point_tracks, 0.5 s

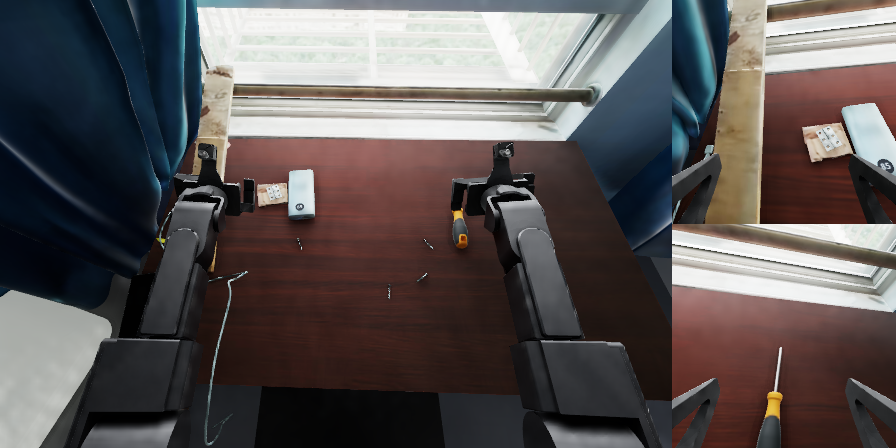R 308 -89 633, 11 -48 87, 99 -6 -15, 99. L -240 -90 641, -7 -49 87, 99 6 12, 99. Base. Camera 684, -2 -50 -87
0: (503.0, 206.0, 0.528)
1: (451.9, 184.1, 0.642)
2: (511.8, 179.5, 0.623)
10: (207.3, 206.4, 0.537)
11: (252.7, 184.2, 0.648)
12: (195.1, 179.9, 0.634)
base: (0.000, 0.000, 0.000)

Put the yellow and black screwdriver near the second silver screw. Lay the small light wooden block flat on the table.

0: (503.0, 206.0, 0.528)
1: (452.0, 184.1, 0.642)
2: (511.7, 179.5, 0.623)
10: (207.3, 206.4, 0.537)
11: (252.6, 184.2, 0.648)
12: (195.2, 179.9, 0.634)
base: (0.025, 0.000, 0.002)
